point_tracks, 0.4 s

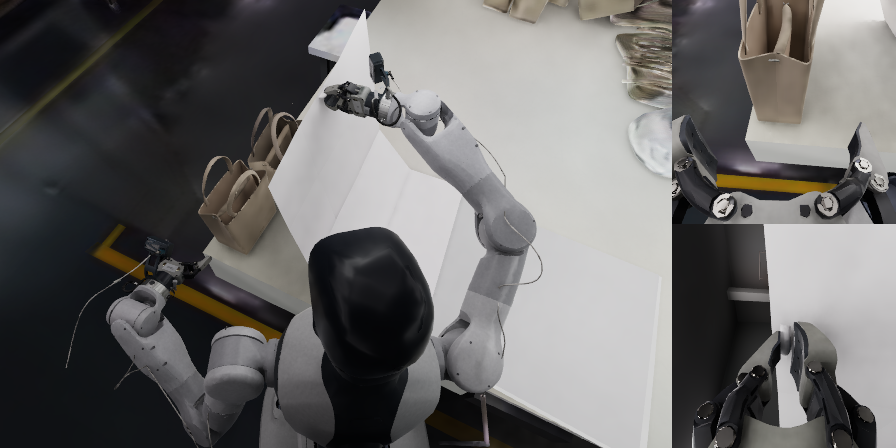R -21 -327 980, -89 -34 30, 14 42 90, 8. L -413 70 1130, 34 -66 67, 94 29 -19, 126. Camera 1285, -1 -48 -88
0: (371.8, 104.4, 0.944)
1: (326.5, 88.4, 0.967)
2: (328.3, 96.5, 0.992)
10: (165.2, 280.1, 1.050)
11: (214.1, 256.5, 1.116)
12: (169.9, 240.9, 1.144)

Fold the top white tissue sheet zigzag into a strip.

0: (359.3, 80.9, 0.908)
1: (312.6, 58.1, 0.911)
2: (312.7, 64.4, 0.930)
